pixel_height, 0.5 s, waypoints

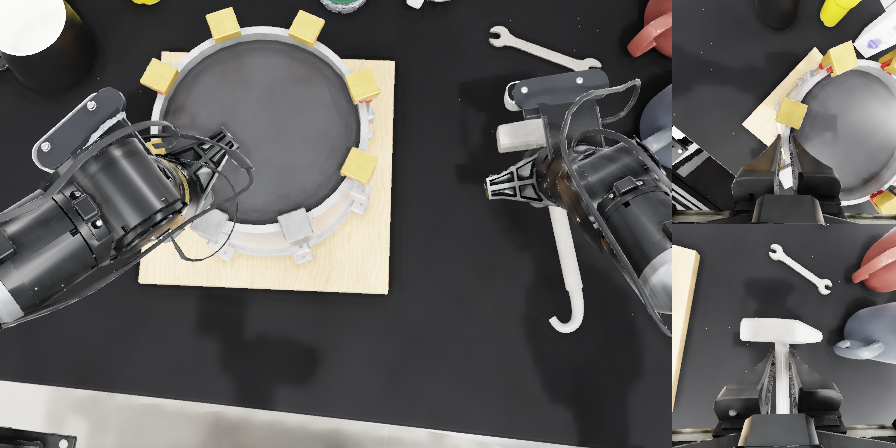R 213 736 229, 5 93 38, 98 -12 15, 15. L -141 664 179, -4 96 26, 75 -15 65, 9. Camera 800, 0 97 22, 100 0 0

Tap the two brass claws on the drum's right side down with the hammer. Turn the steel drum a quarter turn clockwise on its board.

R527122139539428474485 L178195137500500500491
